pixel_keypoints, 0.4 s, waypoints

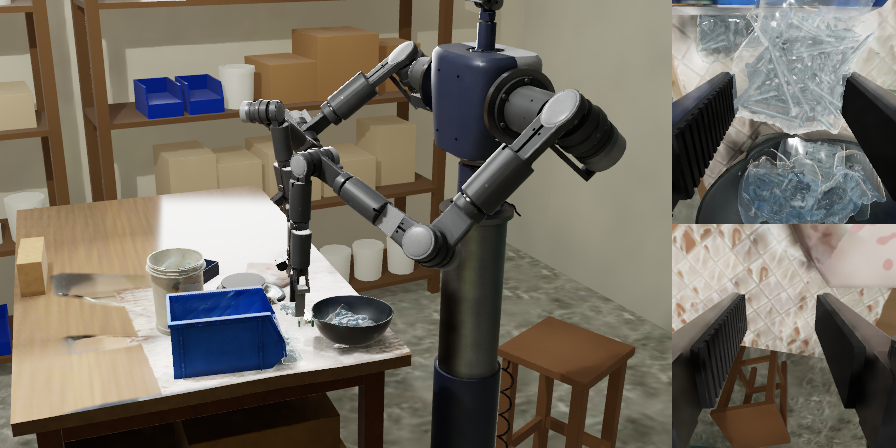R -103 23 2134, 13 91 39, -50 -28 82, 38. L -89 189 1837, -5 95 32, -24 -32 92, 55. Camera 908, 0 -94 -34

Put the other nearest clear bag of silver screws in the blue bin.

R455451500468519498456507501 L440555483431622478448637487
